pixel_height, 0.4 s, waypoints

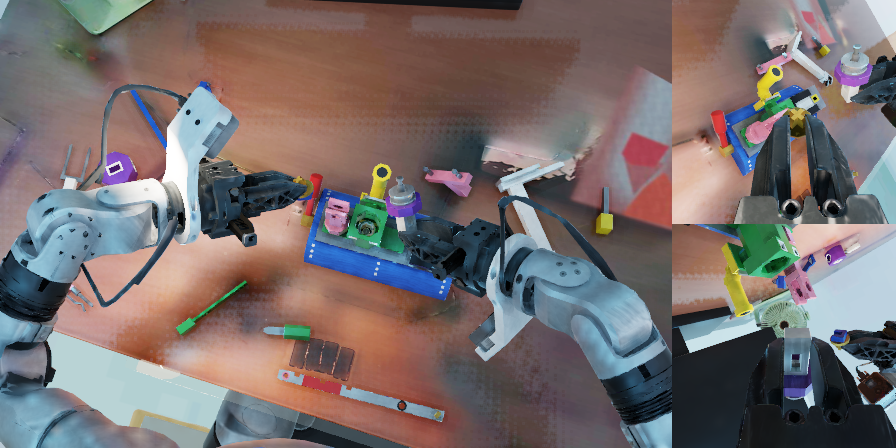R 78 808 180, -72 54 44, -68 -41 -61, 17. L -43 784 219, 85 44 29, 52 -59 -62, 10. Camera 961, 0 97 23, 100 0 0

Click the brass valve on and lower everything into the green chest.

R418229154501501499483 L368176208493553479490
